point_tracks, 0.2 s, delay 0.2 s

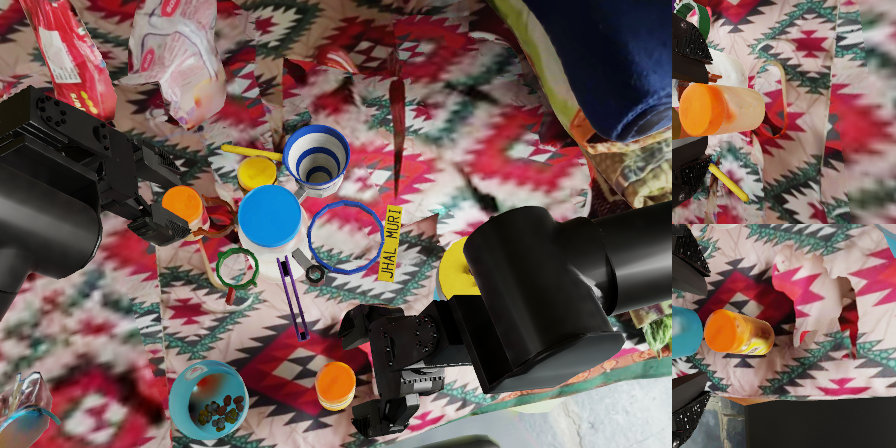R 17 188 737, -40 38 84, 14 93 -35, 68. L -201 -25 773, 39 24 89, -25 -90 35, 48. Camera 865, 0 -35 -94
0: (397.8, 359.4, 0.637)
1: (344.8, 342.1, 0.752)
2: (355.7, 415.2, 0.722)
10: (111.3, 175.0, 0.666)
11: (175.0, 181.1, 0.785)
12: (183.3, 228.5, 0.761)

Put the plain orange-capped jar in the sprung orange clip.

0: (397.9, 359.6, 0.636)
1: (344.8, 342.1, 0.752)
2: (355.7, 415.3, 0.722)
10: (133.4, 184.0, 0.665)
11: (196.3, 202.7, 0.776)
12: (199.7, 219.8, 0.767)
